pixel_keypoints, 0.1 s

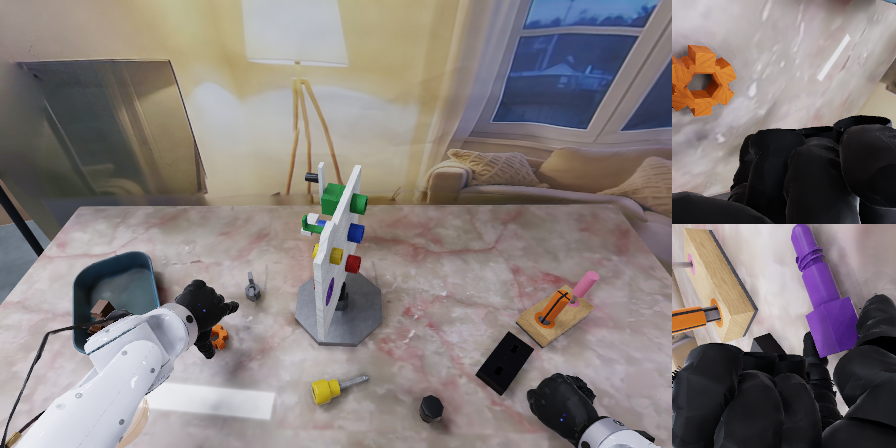R 402 332 659, 37 56 74, 30 68 -67, 29, tips -16 -129 180, -15 -173 183, -18 -134 104, -4 -136 98, 14 -135 95. L -259 204 731, 1 71 71, 18 -70 69, 73, tips -24 104 200, -15 200 191, 1 131 108, 14 131 99, 30 132 94. Camera 720, 0 -71 -71

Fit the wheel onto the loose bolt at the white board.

R726751500716764485724781515t500500500 L352605515380624516359689512t501501500i501499500
